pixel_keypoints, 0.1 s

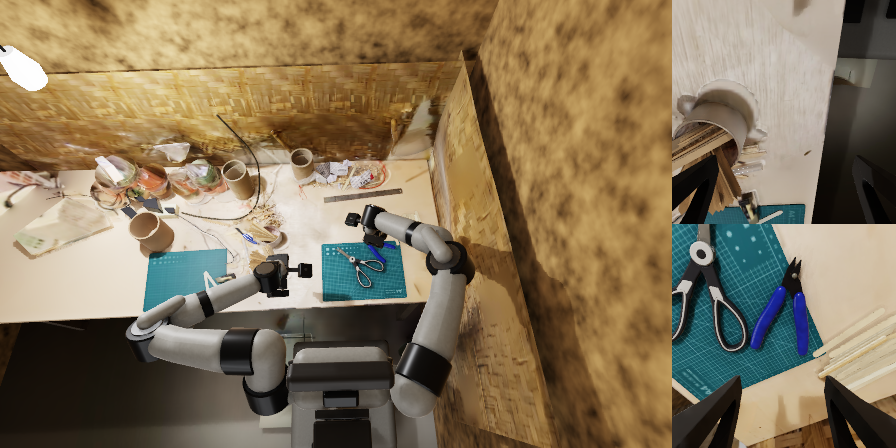R 145 47 1206, 12 37 92, 39 -87 30, 55. L -180 187 1147, 1 43 90, 6 90 -43, 90. Camera 1251, -2 -42 -91

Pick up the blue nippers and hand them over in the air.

R538498549539532541542507542 L439568500445608502445564498
